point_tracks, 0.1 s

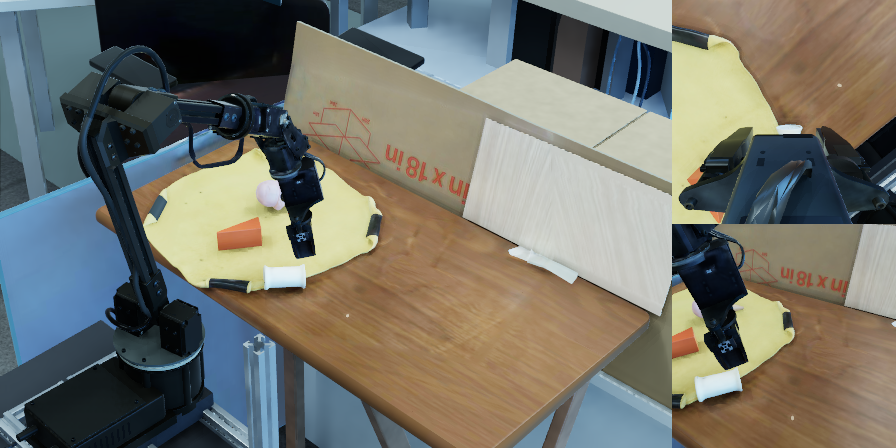R -39 13 1354, 22 81 55, 9 54 -84, 55. Camera 861, 0 -82 -57
0: (279.0, 151.2, 1.289)
1: (301.9, 218.3, 1.385)
2: (306.0, 252.3, 1.323)

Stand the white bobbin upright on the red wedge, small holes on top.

0: (250.5, 162.1, 1.284)
1: (287.8, 222.3, 1.382)
2: (292.6, 258.1, 1.320)
